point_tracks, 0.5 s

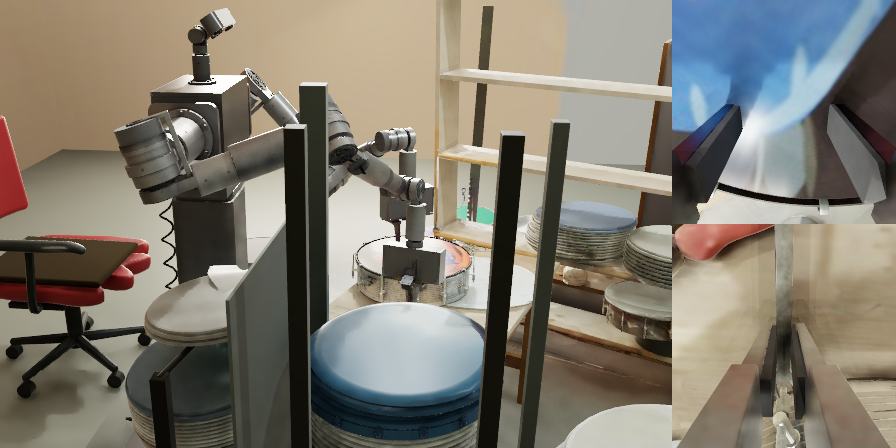R 191 207 1844, -2 97 24, -90 -13 42, 6. L 202 46 2100, 1 94 33, -92 14 -37, 45. Camera 861, 0 -94 -34
0: (413.7, 260.5, 1.815)
1: (416.4, 306.7, 1.839)
2: (406.6, 304.9, 1.850)
10: (406.8, 200.2, 2.061)
11: (396.0, 241.7, 2.088)
12: (415.9, 238.3, 2.113)

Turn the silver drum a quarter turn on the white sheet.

0: (414.9, 258.0, 1.825)
1: (415.4, 304.0, 1.849)
2: (408.1, 301.8, 1.862)
10: (406.8, 200.2, 2.061)
11: (396.1, 241.6, 2.088)
12: (415.8, 238.3, 2.113)
